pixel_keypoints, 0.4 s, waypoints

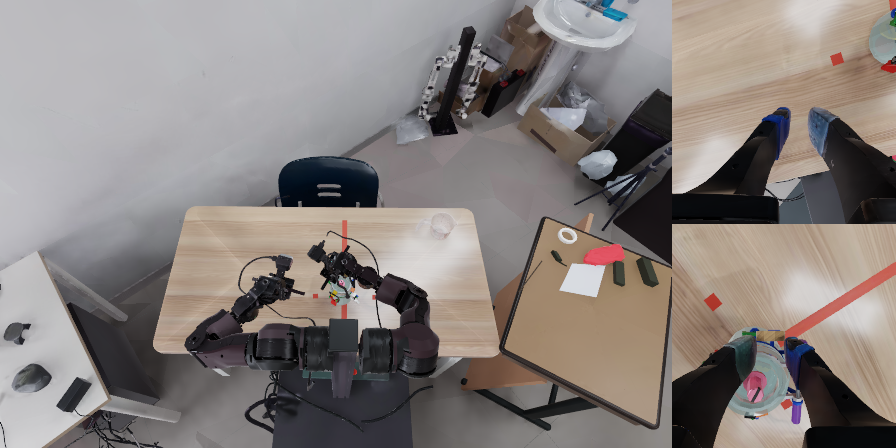R -20 153 1294, -23 17 96, 52 -81 27, 20. L -164 198 1224, 12 12 99, 96 25 -14, 13. Camera 1337, 0 -51 -86

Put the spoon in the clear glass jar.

R502564502492571504495563500 L439593500455594499444588501
